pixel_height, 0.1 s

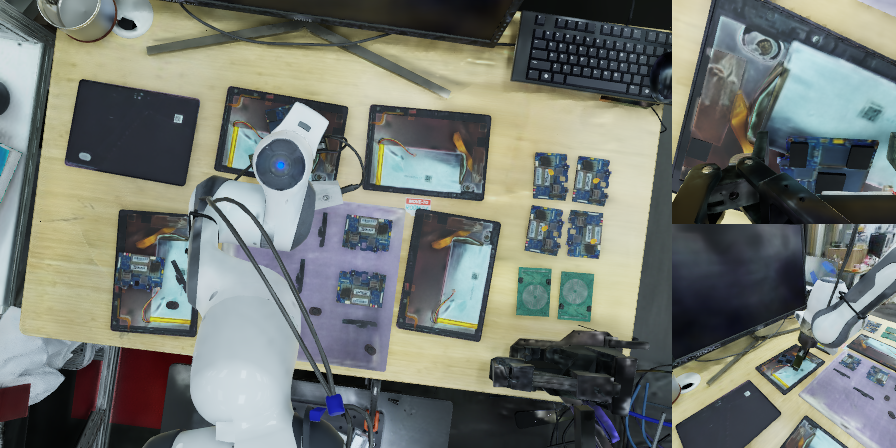R -85 1088 136, -4 98 17, -97 0 -23, 84. Camera 1103, 0 100 -1, 100 0 0

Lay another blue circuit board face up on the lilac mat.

R291150016500500500461
